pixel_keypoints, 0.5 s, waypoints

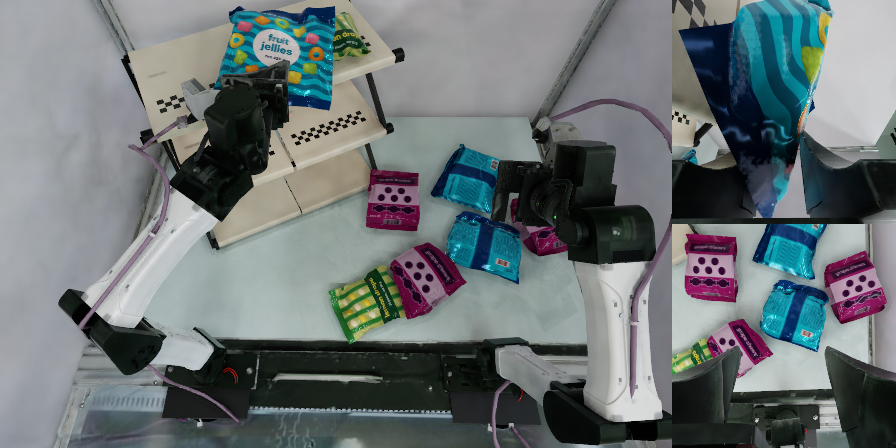R 327 -39 723, 5 -33 94, 100 3 -4, 83. L -94 -250 684, -2 -84 54, 8 -54 -84, 32. Camera 950, -2 -51 -86

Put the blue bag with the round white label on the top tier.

R712501500651466500714468500 L428283534421228577423246533
